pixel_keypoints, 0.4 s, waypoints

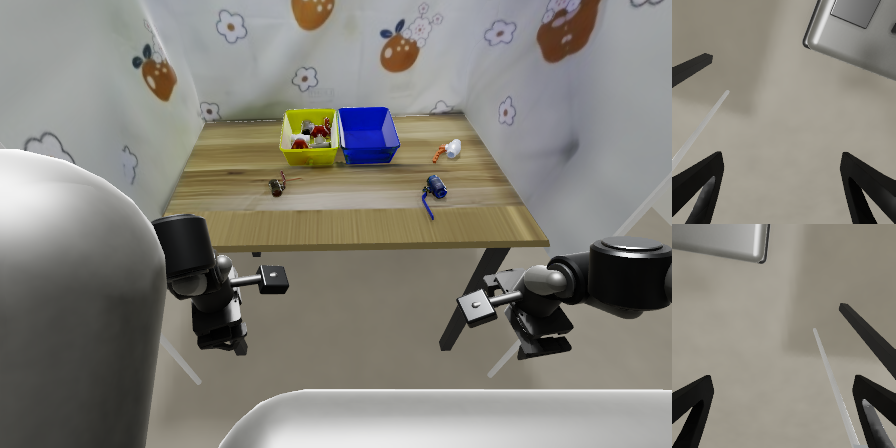R 287 173 549, 0 69 72, -16 -71 68, 89. L -180 169 556, 0 70 72, 33 68 -66, 74. Base. Camera 638, 0 -69 -72

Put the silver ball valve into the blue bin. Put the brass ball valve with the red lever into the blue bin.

R704596500690704500656613500 L374590500397691497390613503 B521499500
